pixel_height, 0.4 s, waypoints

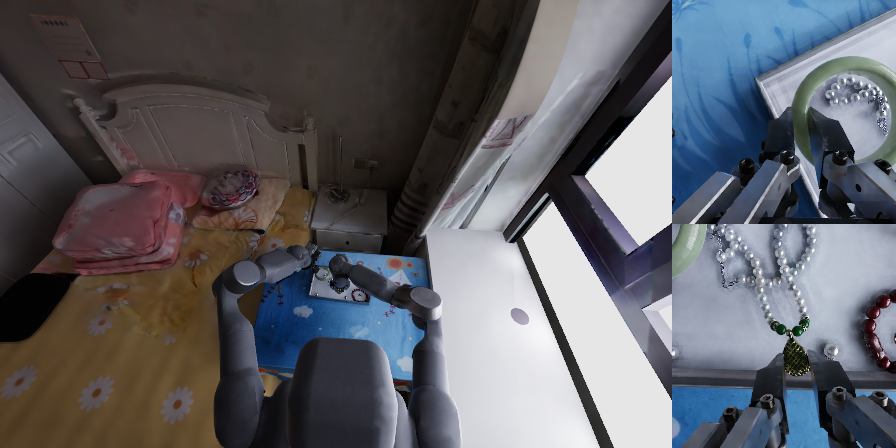R 35 1235 610, 0 99 12, 100 0 1, 19. L -79 1237 731, 23 91 33, 82 0 -57, 12. Camera 1292, 1 76 64, 100 -2 0

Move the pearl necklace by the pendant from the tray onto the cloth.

R340288092499500500497 L317270054500500500488
